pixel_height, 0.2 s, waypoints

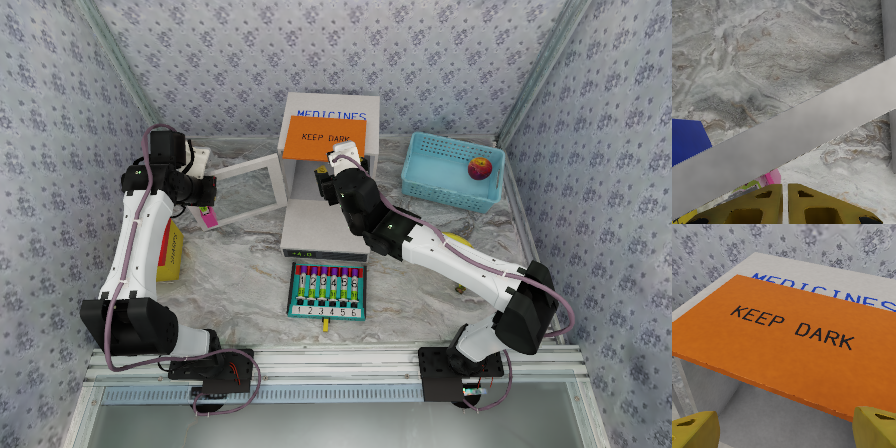R 3 638 518, -26 25 93, 96 -8 29, 55. L -309 722 503, 5 87 50, 100 0 -9, 0. Camera 978, 0 86 50, 100 0 0

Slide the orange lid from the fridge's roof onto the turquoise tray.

R329166333521491458501 L221214232503492498515
